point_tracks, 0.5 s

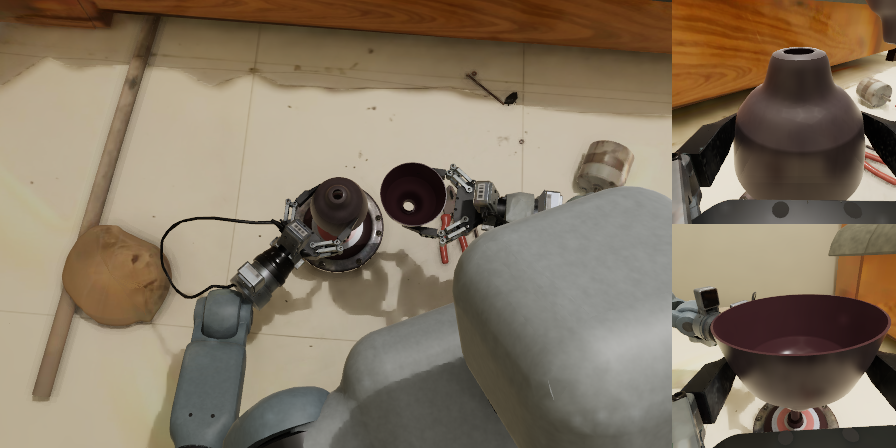R 123 -42 1081, -98 -15 15, 18 -95 24, 94. L 5 -41 1173, 67 -68 28, 74 65 -18, 92. Camera 1364, 0 -25 -97
0: (479.3, 209.5, 1.063)
1: (402.8, 231.3, 1.067)
2: (413.0, 168.2, 1.095)
10: (293.9, 246.7, 1.139)
11: (361.5, 221.5, 1.163)
12: (316.6, 182.2, 1.183)

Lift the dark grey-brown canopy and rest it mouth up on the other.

0: (479.3, 209.5, 1.063)
1: (403.5, 226.9, 1.069)
2: (412.3, 172.5, 1.093)
10: (293.9, 247.5, 1.152)
11: (357.7, 220.0, 1.177)
12: (319.0, 186.1, 1.195)
